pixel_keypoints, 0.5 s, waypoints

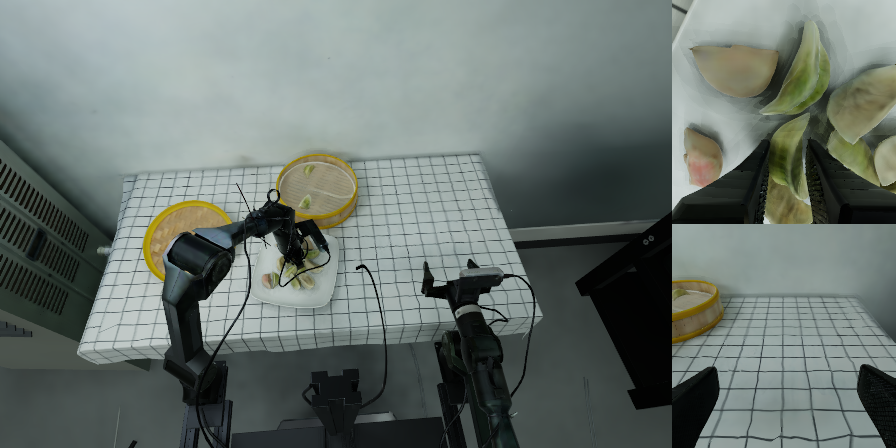R 269 101 837, -5 -65 76, 100 -6 1, 99. L -121 97 1006, 6 53 85, 47 74 -49, 23. Camera 916, -2 -55 -83

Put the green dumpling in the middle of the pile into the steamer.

R627625500 L447506458459544468454530463
